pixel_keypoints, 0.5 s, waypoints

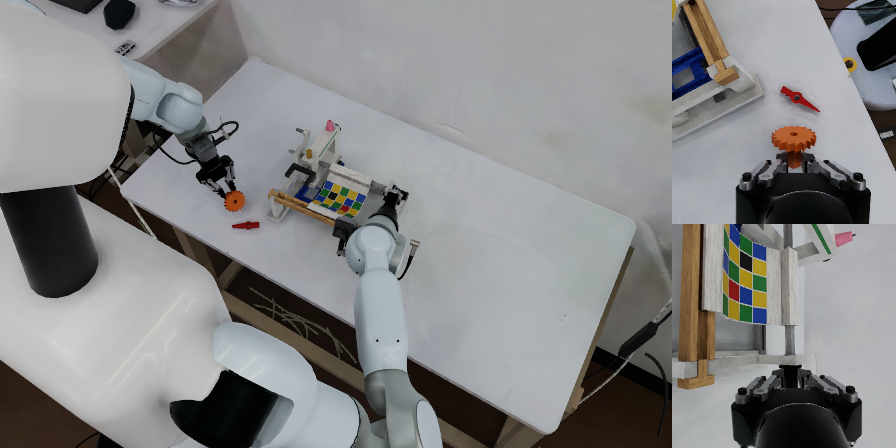R 139 -71 1322, 25 -43 87, 21 -85 -48, 21. L -263 -68 1424, 22 58 78, -80 57 -20, 19. Camera 1183, -2 -55 -84

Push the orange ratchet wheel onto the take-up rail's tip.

R551487500557464499562445501 L372411501390457505394448504
